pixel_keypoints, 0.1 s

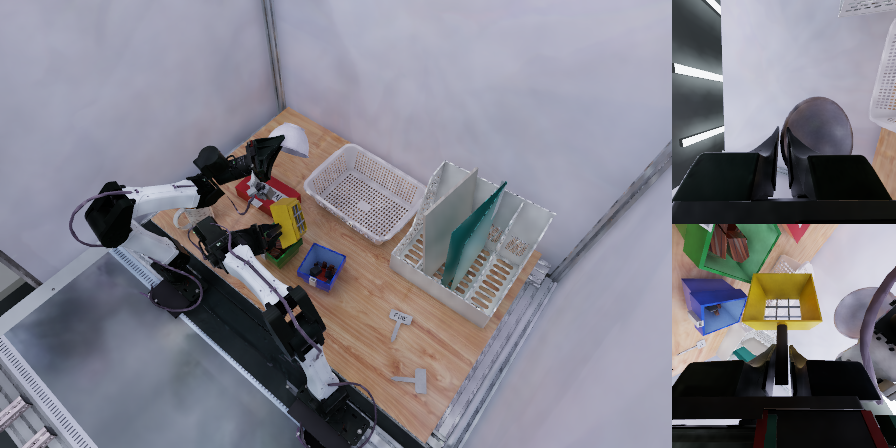R -166 19 1179, 39 -29 88, -27 -94 -19, 17. L -147 -220 1178, 95 -30 -11, 23 40 89, 6. Camera 1235, 0 -55 -84

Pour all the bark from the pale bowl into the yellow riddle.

R408535498437518495434508498 L405400500448382497445375503
